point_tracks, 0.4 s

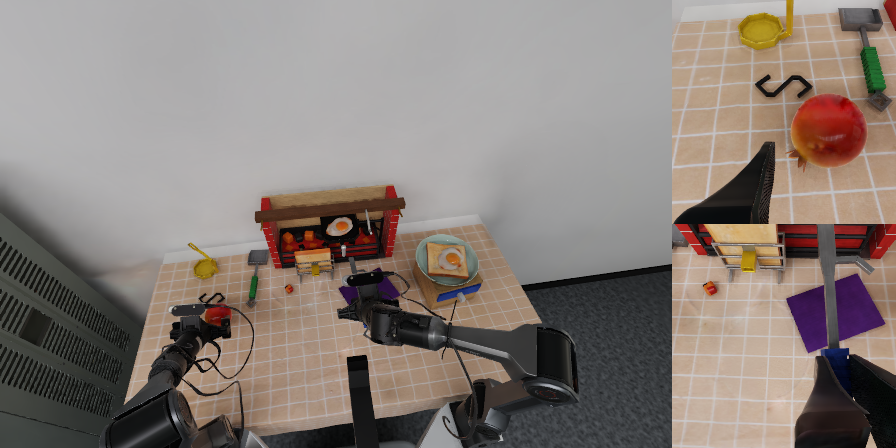R 68 199 812, -11 5 99, 98 -15 11, 18. L -353 270 899, -4 -10 99, 100 -6 4, 96. Camera 939, -3 -65 -76
0: (373.6, 313.9, 0.693)
1: (355.6, 304.5, 0.810)
2: (370.3, 301.8, 0.814)
10: (192.2, 340.9, 0.780)
11: (230.4, 319.5, 0.901)
12: (188.5, 322.3, 0.897)

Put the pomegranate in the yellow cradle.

0: (373.6, 314.0, 0.693)
1: (359.1, 303.8, 0.811)
2: (366.8, 302.4, 0.813)
10: (196.8, 339.4, 0.799)
11: (234.1, 319.4, 0.920)
12: (192.7, 322.2, 0.916)
